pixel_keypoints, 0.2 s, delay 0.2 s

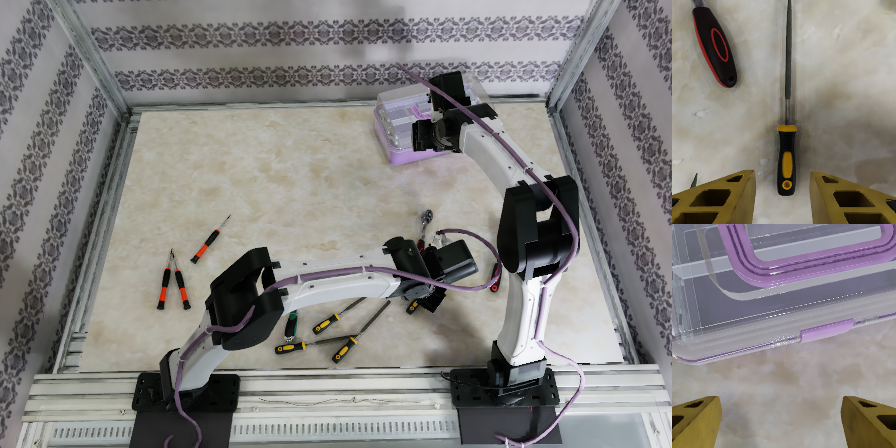R 223 -190 1047, 3 -8 100, 100 -7 -3, 60. L 173 121 934, 26 17 95, 78 54 -31, 25. Camera 965, -2 -49 -87

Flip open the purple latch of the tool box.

R626353523592376517623367525 L581586500595600501579582499
